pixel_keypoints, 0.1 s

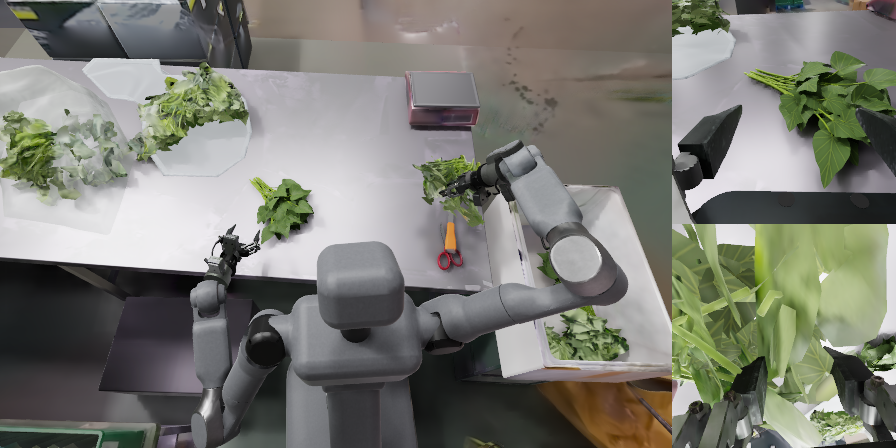R 355 -112 1200, -43 14 89, -69 59 -42, 47. L -310 14 1263, 20 -68 70, 98 20 -9, 88. Camera 1251, -1 -47 -88

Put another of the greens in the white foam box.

R644439496622445495611458500 L398544500429511500397501500
